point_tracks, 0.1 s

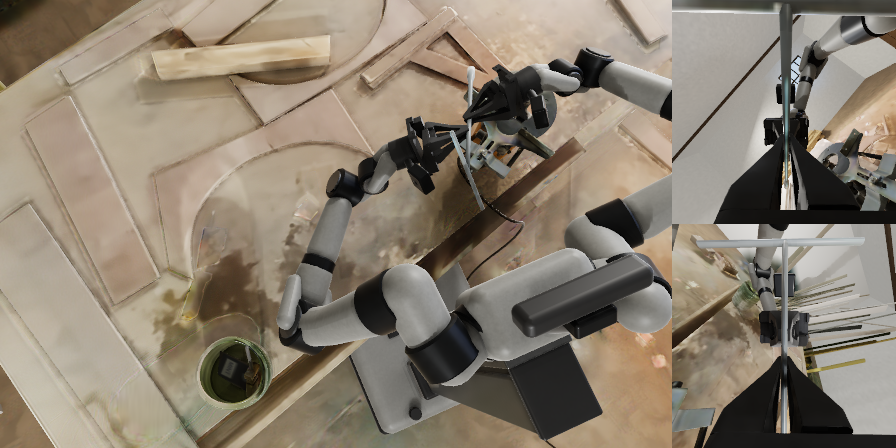R 248 -197 1069, -86 50 5, -41 -65 -64, 7. L 230 -167 1050, 91 -30 -29, 41 64 65, 7. Camera 1410, 2 -21 -98
0: (527.5, 83.7, 1.063)
1: (472.2, 122.6, 1.078)
2: (468.4, 111.4, 1.060)
10: (400.6, 153.9, 1.084)
11: (465.0, 137.5, 1.058)
12: (461.0, 126.4, 1.041)

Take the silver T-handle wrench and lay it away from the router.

0: (527.9, 83.8, 1.063)
1: (472.0, 121.2, 1.074)
2: (469.2, 112.8, 1.062)
10: (400.7, 154.0, 1.084)
11: (466.3, 140.9, 1.065)
12: (459.8, 122.8, 1.036)
